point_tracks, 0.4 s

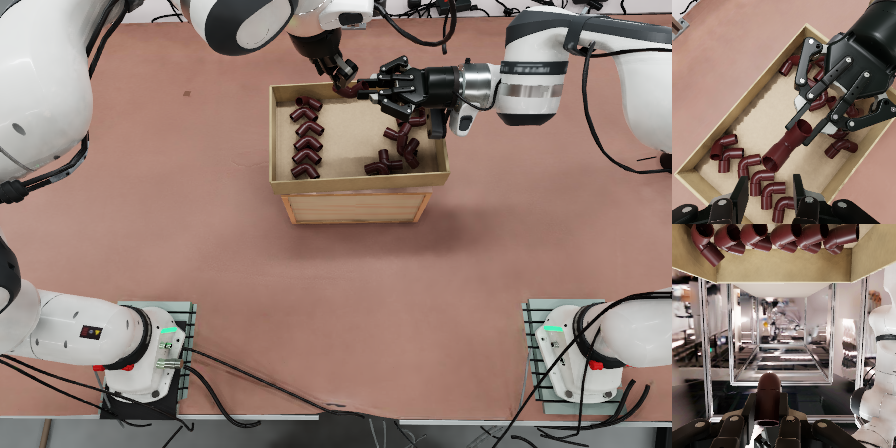R 53 -256 764, -100 1 1, 1 95 -33, 22. L -9 -261 709, 17 15 97, 69 69 -22, 41. Camera 1047, -2 -32 -95
0: (427.0, 87.9, 0.763)
1: (363.3, 79.8, 0.771)
2: (364.1, 98.5, 0.757)
10: (316.5, 34.3, 0.592)
11: (343.1, 86.3, 0.702)
12: (319.3, 65.4, 0.715)

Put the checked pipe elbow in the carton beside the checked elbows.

0: (425.9, 88.2, 0.761)
1: (362.3, 84.9, 0.766)
2: (362.6, 93.8, 0.759)
10: (320.3, 33.0, 0.589)
11: (346.6, 85.4, 0.699)
12: (321.7, 65.2, 0.712)
